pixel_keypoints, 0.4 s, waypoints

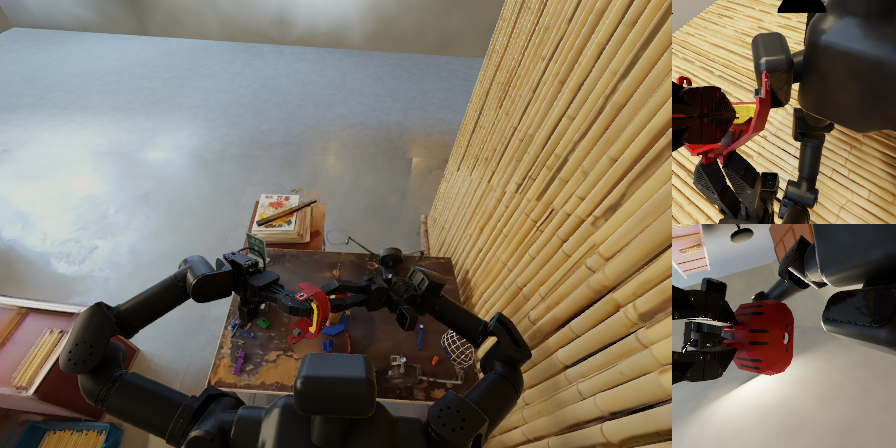R -32 183 797, -91 -1 -42, 19 -90 -39, 29. L -68 200 748, 81 26 -52, 57 -22 79, 0. Camera 1261, 2 -66 -75

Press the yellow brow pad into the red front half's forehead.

R529604501486614494488605508 L439597488478628492472634492
